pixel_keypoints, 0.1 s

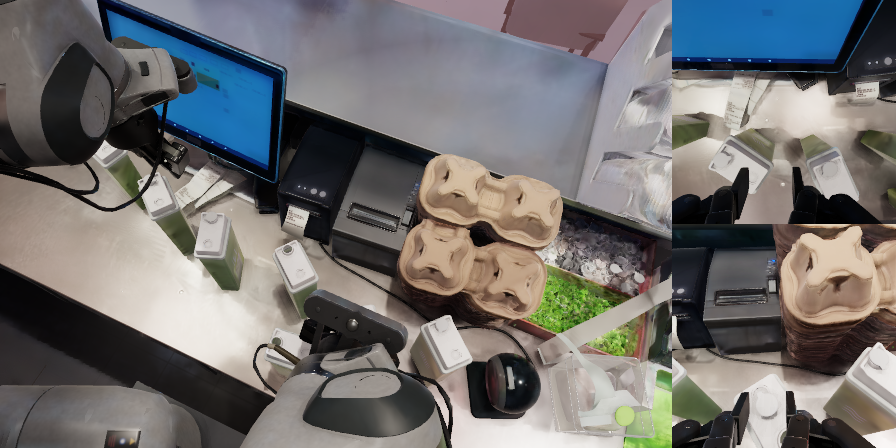R 39 149 698, 27 -21 94, 91 37 -18, 34. L -265 -92 734, 6 34 94, 89 42 -21, 40. Camera 906, 0 -45 -89

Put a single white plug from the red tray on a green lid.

R506707477512637481543657481 L296352500346423501317403499
